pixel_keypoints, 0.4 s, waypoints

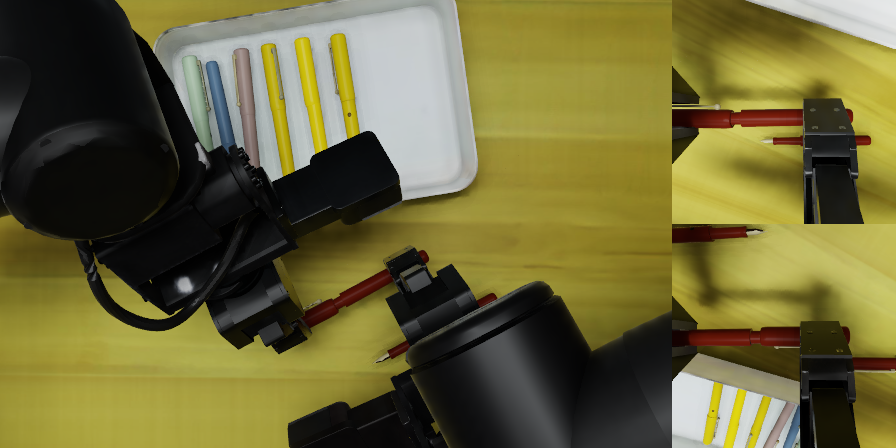R 58 39 616, -20 -40 90, -43 -79 -44, 12. L -40 80 617, 25 43 87, 39 78 -49, 17. Camera 698, -2 -2 -100

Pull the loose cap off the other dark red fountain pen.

R629685499583579495573551503 L338624501402700514393668499
